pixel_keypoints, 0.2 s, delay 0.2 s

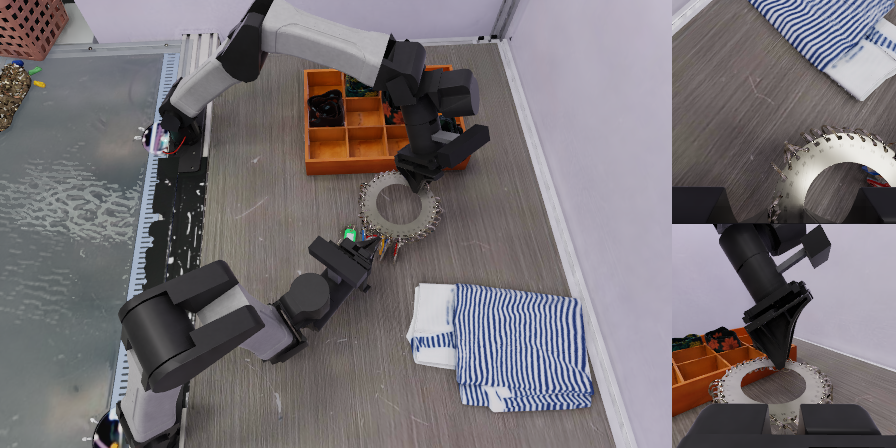R 73 34 825, 62 -71 32, 78 56 -28, 1. L 161 -78 876, 31 78 55, -77 54 -34, 27. Camera 832, 0 -45 -89

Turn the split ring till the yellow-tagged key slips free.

R498605502535525502542533504 L570354496582442499589435489
